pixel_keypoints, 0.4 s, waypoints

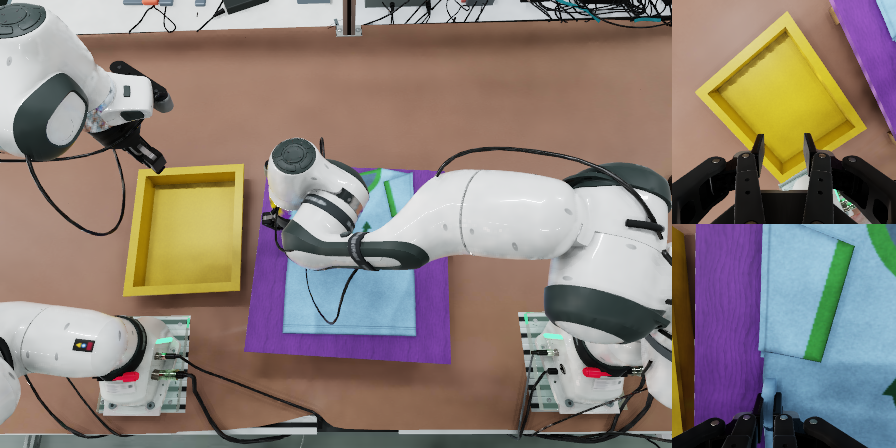R -108 15 963, -12 32 94, 99 4 11, 11. L -367 -122 795, 2 33 95, 82 54 -21, 40. Camera 1043, -3 -32 -95

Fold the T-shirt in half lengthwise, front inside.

R455479481453506484461505482 L284359500326419501306398499
